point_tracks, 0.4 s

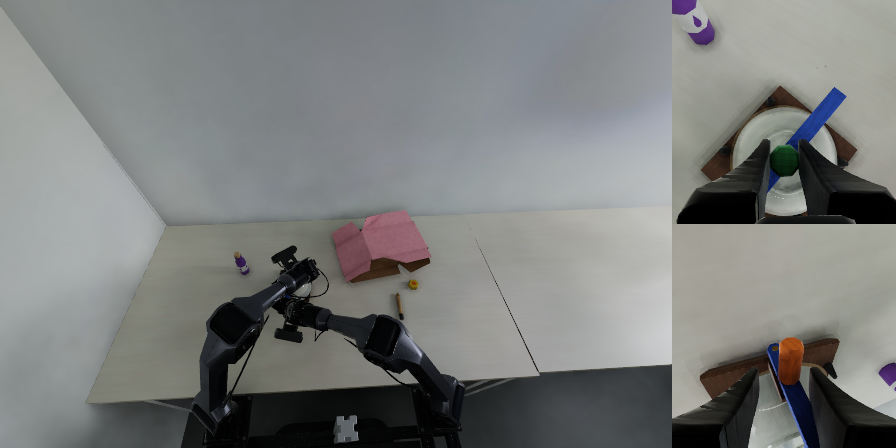R -166 298 962, -29 21 93, -93 -29 -22, 37. L -165 182 974, -34 21 92, 81 -43 40, 21. Camera 987, 2 -64 -77
0: (294.6, 309.9, 0.850)
1: (297.4, 308.6, 0.968)
2: (282.1, 305.1, 0.955)
10: (297.4, 272.6, 0.864)
11: (295.4, 271.2, 0.982)
12: (285.6, 276.8, 0.966)

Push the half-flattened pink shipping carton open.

0: (300.8, 316.3, 0.803)
1: (303.0, 314.4, 0.921)
2: (286.6, 310.8, 0.908)
10: (298.4, 273.0, 0.863)
11: (295.7, 272.0, 0.980)
12: (288.3, 276.1, 0.968)
